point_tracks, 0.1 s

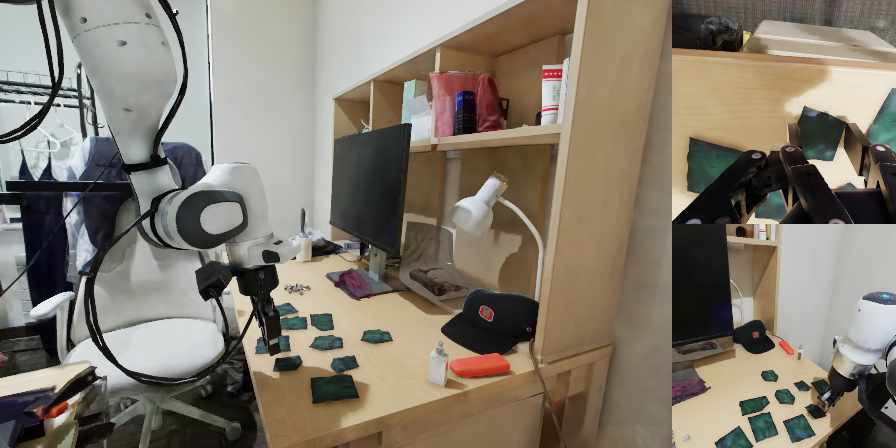R -125 232 632, 15 97 19, -43 -11 90, 38. Camera 390, 2 -99 -16
0: (259.3, 285.8, 0.609)
1: (275.3, 350.4, 0.606)
2: (267.7, 337.2, 0.658)

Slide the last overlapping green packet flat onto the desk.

0: (246.1, 286.8, 0.588)
1: (266.7, 357.2, 0.578)
2: (253.8, 331.3, 0.664)
